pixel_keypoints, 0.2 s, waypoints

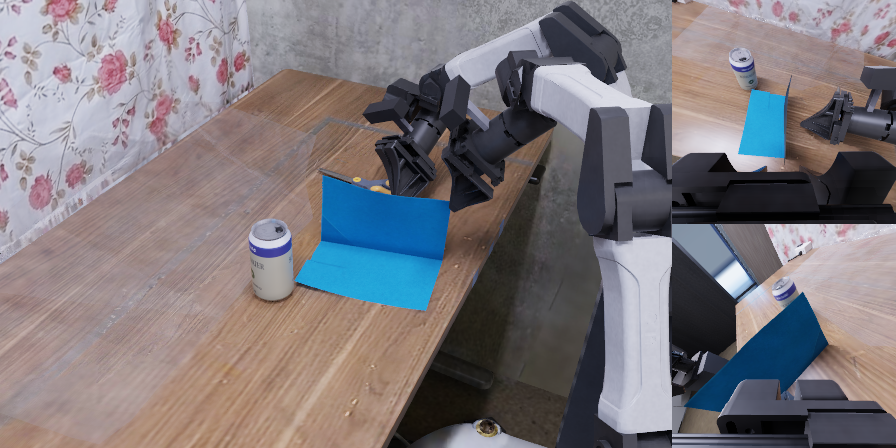R 110 -26 1198, -54 78 -31, -53 -2 85, 0. L 190 -44 1074, -65 45 62, 22 -66 71, 49. Camera 732, 0 -82 -57

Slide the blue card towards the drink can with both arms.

R598412501570490498563490498 L684399501624439499620477501
